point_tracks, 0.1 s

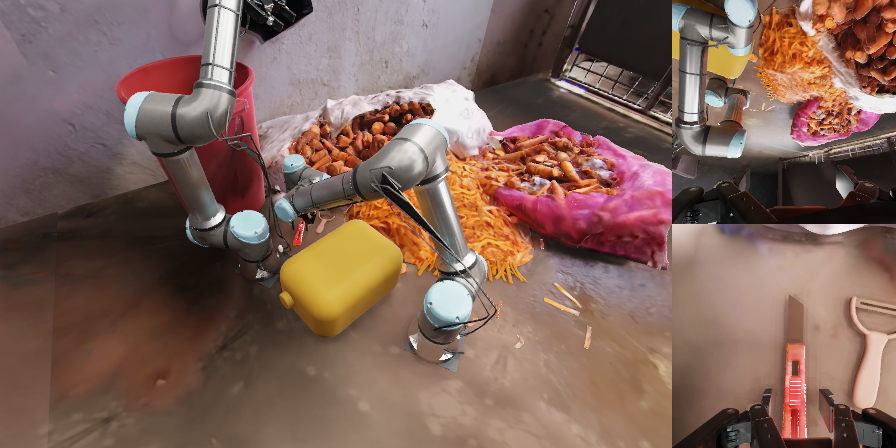R -142 12 1338, 0 71 71, 99 7 -8, 50. L -132 -557 931, 82 54 20, 28 -68 67, 87. Camera 980, 0 -70 -71
0: (298.1, 204.6, 1.254)
1: (291.9, 226.4, 1.341)
2: (309.3, 227.7, 1.336)
10: (251.3, -5.6, 0.906)
11: (295.7, 18.5, 0.967)
12: (281.1, 29.3, 0.895)

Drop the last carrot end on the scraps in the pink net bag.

0: (299.1, 191.8, 1.215)
1: (289.5, 214.8, 1.304)
2: (313.6, 216.8, 1.296)
10: (251.2, -5.5, 0.907)
11: (295.7, 18.6, 0.967)
12: (281.1, 29.4, 0.895)
